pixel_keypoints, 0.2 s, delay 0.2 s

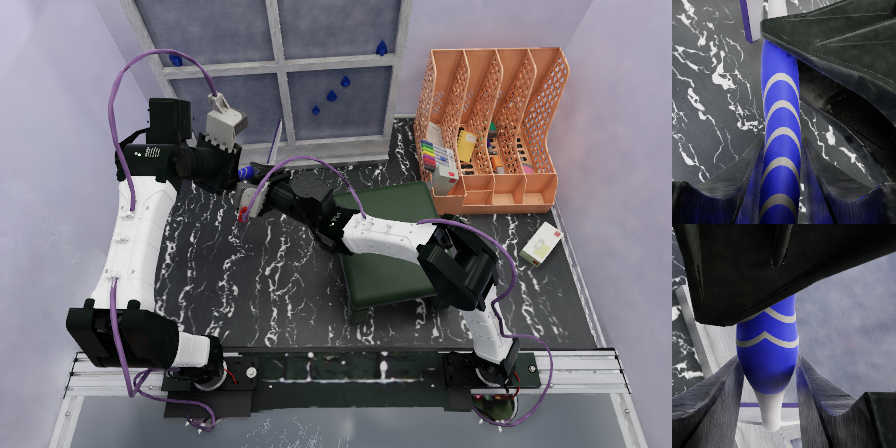R -182 -111 871, -86 -46 24, 33 -84 -43, 28. L -210 -89 825, 39 -13 91, 84 45 -30, 18. Camera 936, 0 -50 -87

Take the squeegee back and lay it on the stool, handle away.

R462460500415429493417417507 L351441481406449479385430487
